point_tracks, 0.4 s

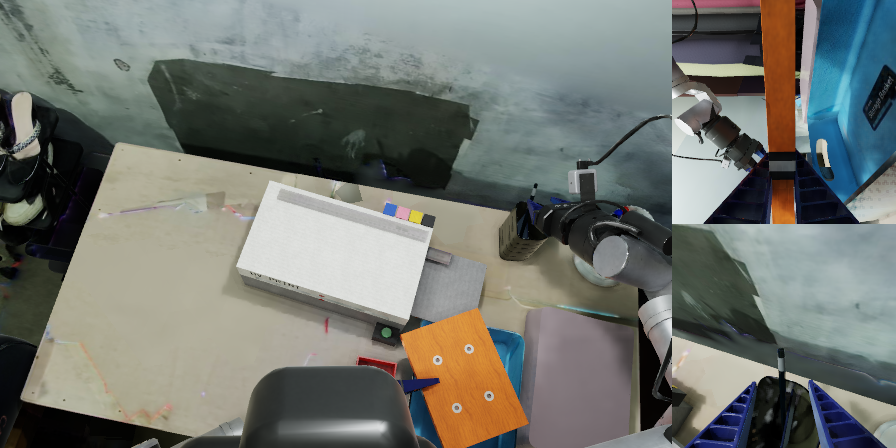R 407 -45 1142, -22 -45 86, 98 -11 20, 49. L 181 295 1073, 99 -14 6, 0 37 93, 18. Camera 1221, 2 -36 -93
0: (577.8, 228.8, 1.038)
1: (526.4, 202.7, 1.135)
2: (558.1, 199.3, 1.148)
10: (369.9, 393.2, 1.066)
11: (432.1, 384.1, 1.091)
12: (435.3, 381.9, 1.056)

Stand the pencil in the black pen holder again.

0: (565.3, 216.9, 1.069)
1: (525.3, 191.3, 1.170)
2: (537.8, 190.2, 1.176)
10: (369.9, 393.2, 1.066)
11: (432.8, 383.6, 1.083)
12: (434.5, 382.4, 1.064)
